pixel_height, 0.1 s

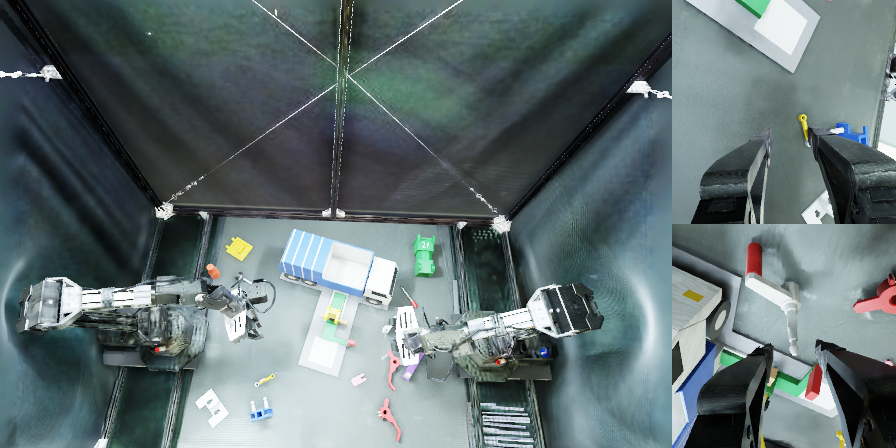R 196 1168 232, -22 93 28, 6 30 -95, 31. L -173 1098 218, 56 80 -23, 22 -42 -88, 28. Camera 1257, 3 90 44, 100 -3 0

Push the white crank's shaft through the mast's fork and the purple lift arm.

R391332086501499499501 L259331159500500500501
